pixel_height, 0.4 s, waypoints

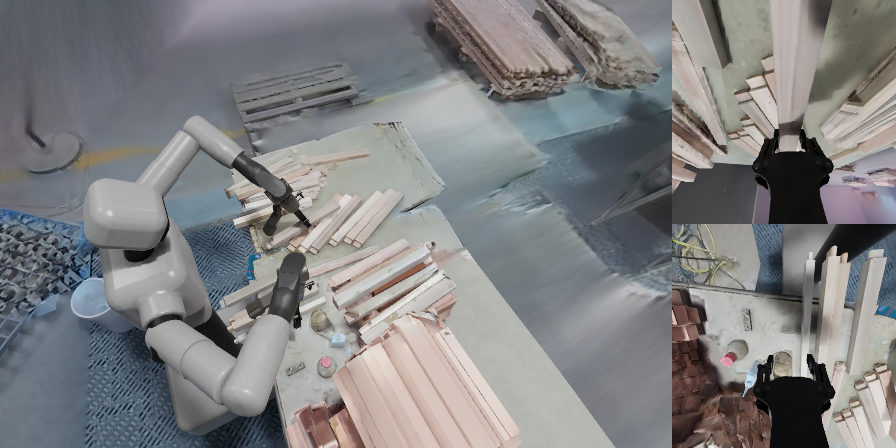R -148 1096 410, -12 99 -6, -45 0 89, 61. L -129 1148 815, 26 95 20, -60 0 80, 36. Camera 1238, -1 82 57, 100 1 0

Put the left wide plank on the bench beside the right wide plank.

R292316142500500500501 L278245093500512500464
